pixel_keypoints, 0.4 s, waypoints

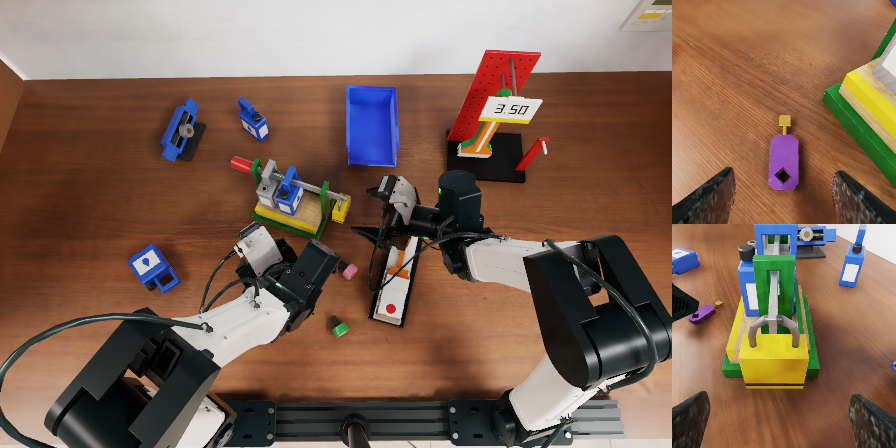R 56 -25 765, -87 -19 46, 37 -87 34, 78. L -149 56 777, -48 -38 79, 80 -56 22, 54. Camera 790, -1 -37 -93

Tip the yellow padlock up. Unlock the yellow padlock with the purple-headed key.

R589499506518519504536449506 L446590500437528499407559501
